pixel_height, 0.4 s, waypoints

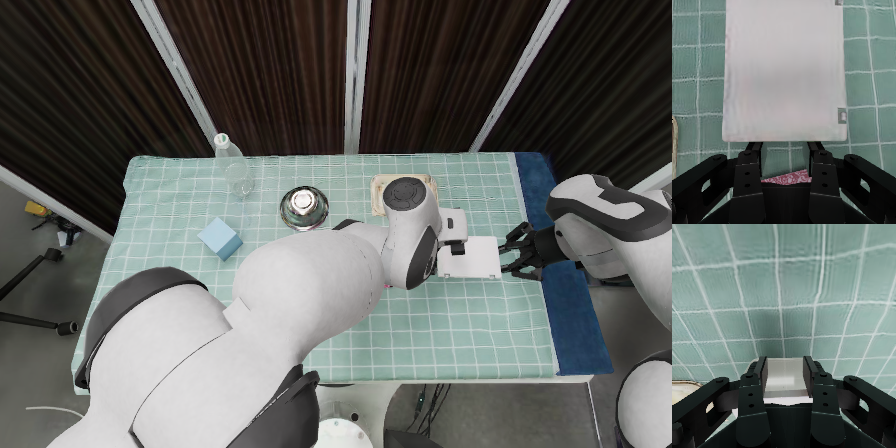R 381 824 265, -49 87 2, -4 0 -100, 33. L 218 825 273, 35 94 -1, -4 0 -100, 33. Camera 896, -1 92 40, 100 1 0

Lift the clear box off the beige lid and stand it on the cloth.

R507274060500500502501 L443270064500500501501
